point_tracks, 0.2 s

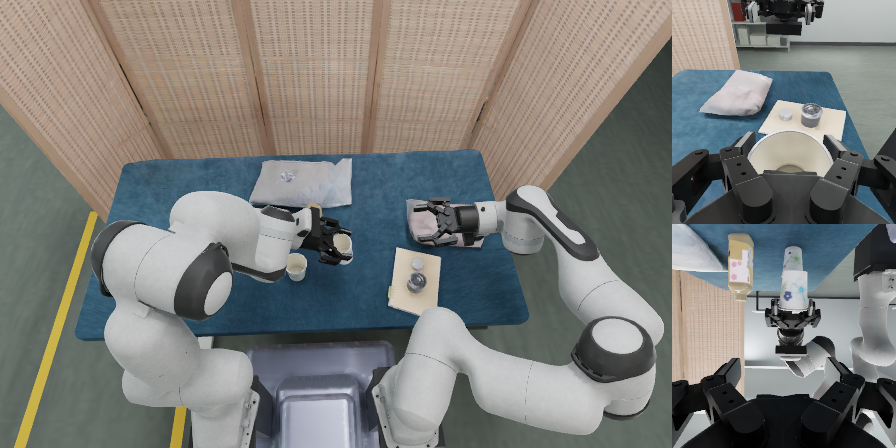R 228 -2 1122, -99 8 9, 3 87 -49, 85. L 35 61 1176, 88 21 43, 4 86 -51, 68. Camera 1225, 1 -52 -86
0: (461.8, 219.6, 1.112)
1: (415.5, 207.3, 1.148)
2: (420.3, 239.9, 1.097)
10: (310.9, 236.7, 1.124)
11: (348.9, 258.6, 1.153)
12: (347.2, 231.8, 1.199)

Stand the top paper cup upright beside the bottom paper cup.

0: (461.9, 219.6, 1.107)
1: (415.2, 208.9, 1.149)
2: (420.5, 241.2, 1.095)
10: (311.9, 241.1, 1.147)
11: (345.7, 264.8, 1.189)
12: (344.1, 238.5, 1.235)
